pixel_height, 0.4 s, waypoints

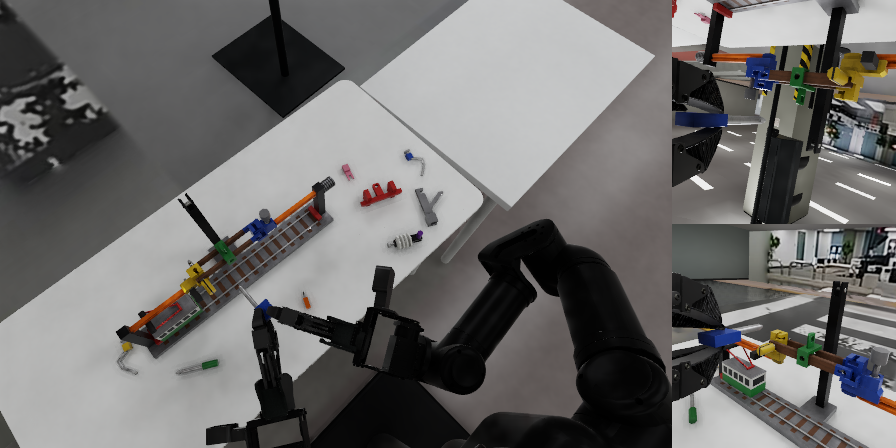R -115 796 150, -90 31 32, 32 95 -1, 21. L -145 807 147, -23 -2 97, -12 -99 -5, 12. Camera 1053, 0 92 39, 100 0 0

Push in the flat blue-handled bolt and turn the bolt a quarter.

R295319268501499499501 L261316244499500500488
